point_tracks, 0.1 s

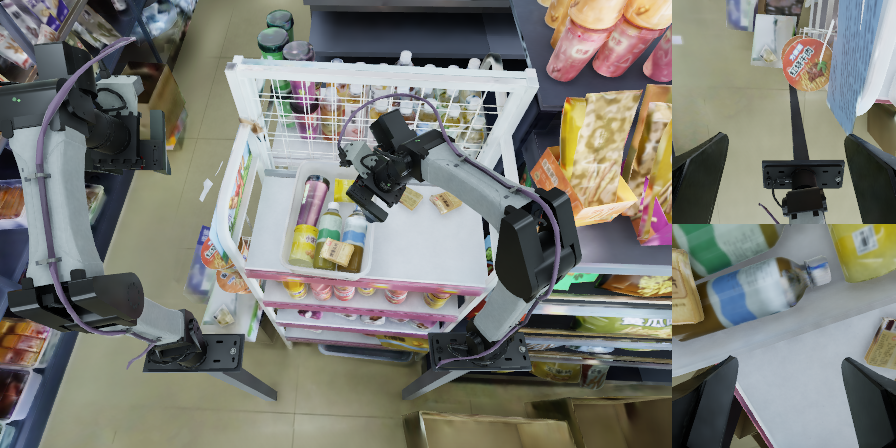R 94 -46 885, -40 26 88, 47 -76 45, 79. L -357 -104 709, 2 0 100, 100 1 -2, 87. Camera 898, -2 -48 -88
0: (406.2, 185.9, 0.780)
1: (367.4, 220.5, 0.863)
2: (385.8, 188.6, 0.907)
10: (101.5, 155.8, 0.589)
11: (171.0, 167.5, 0.708)
12: (113.4, 167.2, 0.710)

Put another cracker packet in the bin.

0: (434.5, 173.6, 0.816)
1: (382.8, 192.9, 0.890)
2: (402.1, 161.8, 0.928)
10: (101.5, 155.8, 0.589)
11: (171.0, 167.6, 0.708)
12: (113.4, 167.3, 0.710)
